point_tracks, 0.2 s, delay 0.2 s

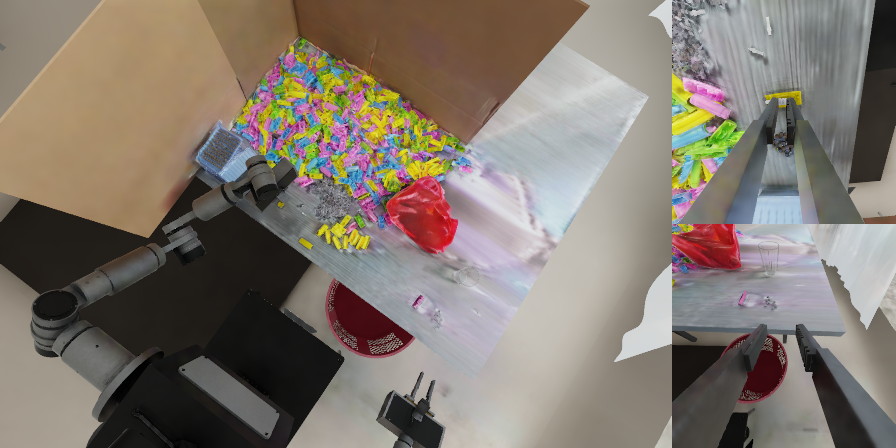R 254 439 1060, 46 -54 70, 82 56 -11, 31. L -174 -81 1218, 6 22 97, -69 72 -11, 9. Camera 1232, 0 -16 -99
0: (413.0, 419.1, 0.976)
1: (419.0, 375.0, 1.063)
2: (434.4, 385.9, 1.057)
10: (273.6, 187.3, 1.101)
11: (278.8, 202.0, 1.217)
12: (285.1, 195.7, 1.220)

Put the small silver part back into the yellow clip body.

0: (413.0, 419.2, 0.976)
1: (419.2, 375.2, 1.063)
2: (434.3, 385.9, 1.057)
10: (273.7, 185.7, 1.107)
11: (280.3, 199.5, 1.223)
12: (284.2, 194.7, 1.225)
